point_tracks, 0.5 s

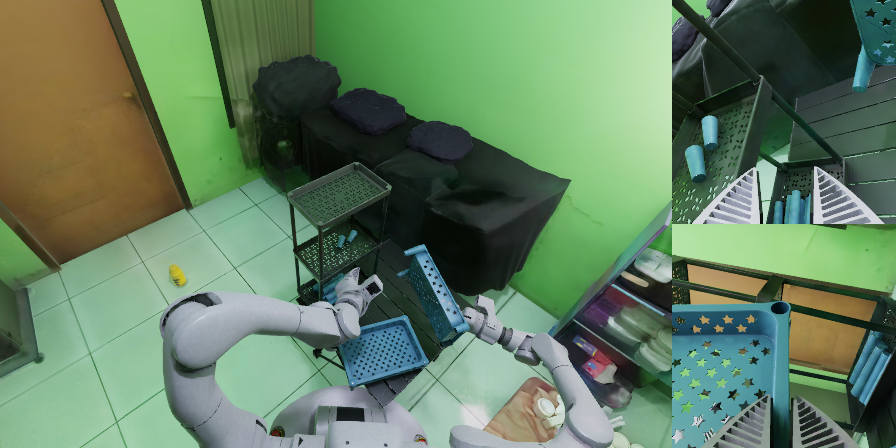R 305 253 1142, -89 -40 24, -1 54 84, 13. L 80 171 1096, 21 -21 95, 60 80 4, 39. Camera 1187, 2 -70 -72
0: (461.9, 316.1, 1.113)
1: (428.2, 297.8, 1.128)
2: (425.9, 301.3, 1.156)
10: (354.8, 291.9, 0.982)
11: (366.4, 284.3, 1.098)
12: (355.3, 269.7, 1.095)

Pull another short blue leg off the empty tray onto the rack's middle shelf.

0: (462.2, 326.0, 1.098)
1: (427.4, 308.4, 1.118)
2: (425.9, 310.4, 1.135)
10: (357.7, 297.0, 1.001)
11: (373.8, 289.4, 1.109)
12: (363.2, 273.8, 1.110)
